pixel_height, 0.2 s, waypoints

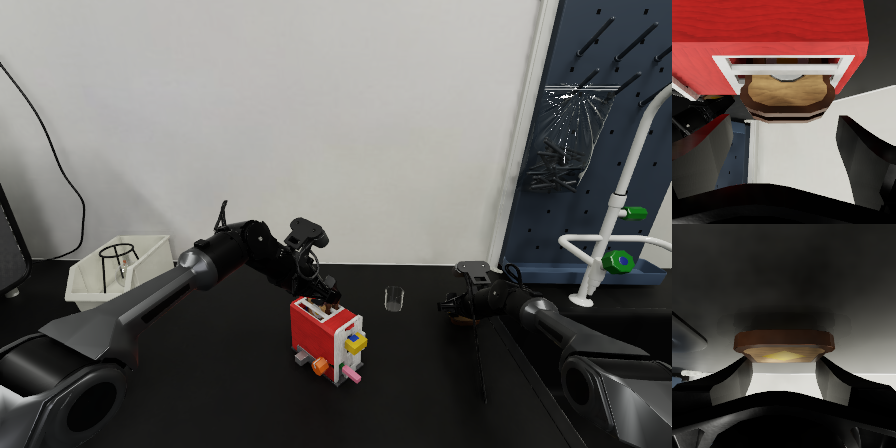R 317 503 662, -5 65 75, -100 -1 -6, 61. L -31 366 539, 53 66 53, -71 0 71, 80. Camera 531, 0 39 92, 100 0 0

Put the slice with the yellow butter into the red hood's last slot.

R456286096506496500459 L314273209502499499506
